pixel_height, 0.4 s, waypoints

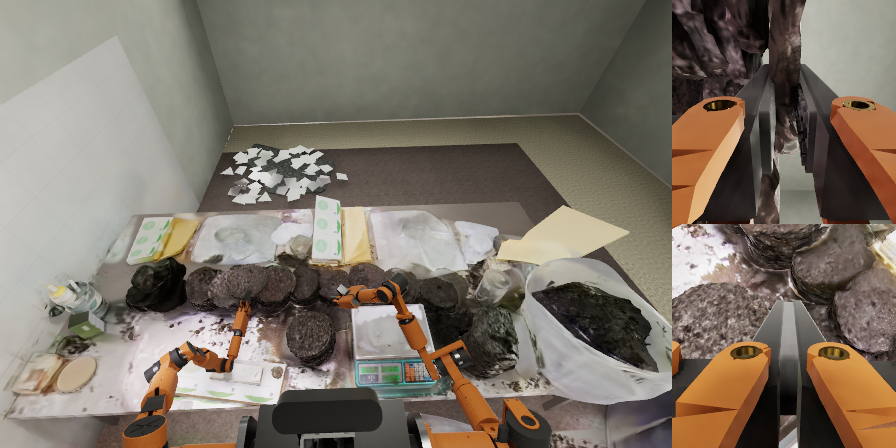R -39 1068 598, -51 76 40, 62 1 78, 0. L -452 1258 733, 4 1 100, 0 -100 1, 9. Camera 1447, -2 73 69, 100 3 0

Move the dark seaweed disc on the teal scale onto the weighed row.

R334299380 L249295188500500500534
